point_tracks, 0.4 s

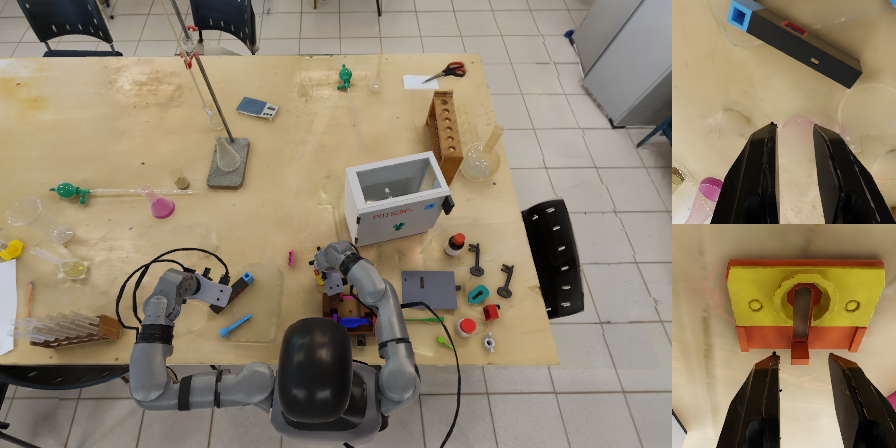R -37 126 1059, -9 21 97, -93 32 -15, 27. L -330 160 897, 3 20 98, -31 93 -18, 19. Camera 1024, -1 -44 -90
0: (326.4, 261.5, 0.942)
1: (331.2, 263.0, 1.062)
2: (316.6, 268.3, 1.055)
10: (186.2, 285.1, 0.780)
11: (204.5, 293.6, 0.894)
12: (210.3, 278.9, 0.901)

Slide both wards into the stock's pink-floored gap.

0: (326.7, 262.2, 0.944)
1: (331.6, 264.0, 1.064)
2: (317.2, 269.2, 1.057)
10: (186.2, 285.1, 0.780)
11: (204.6, 293.3, 0.894)
12: (210.2, 279.1, 0.901)
